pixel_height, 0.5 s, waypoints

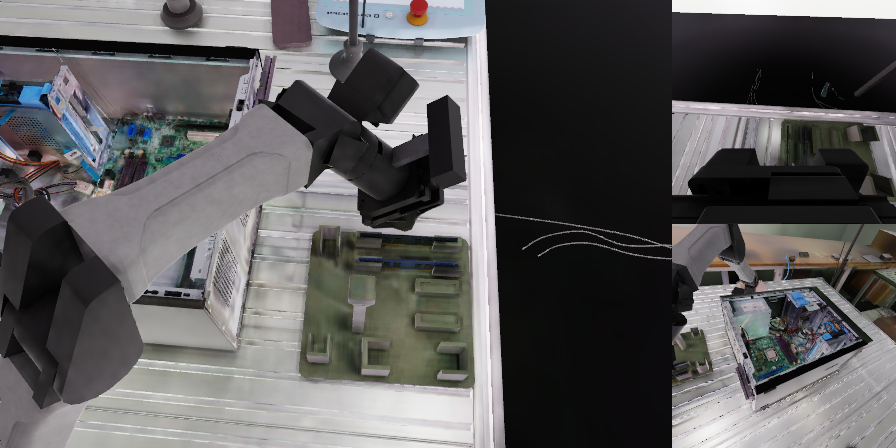R 76 595 313, 65 76 -2, -4 1 -100, 25. Camera 676, -2 89 45, 100 2 0

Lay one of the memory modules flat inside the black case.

R402225065498502503502
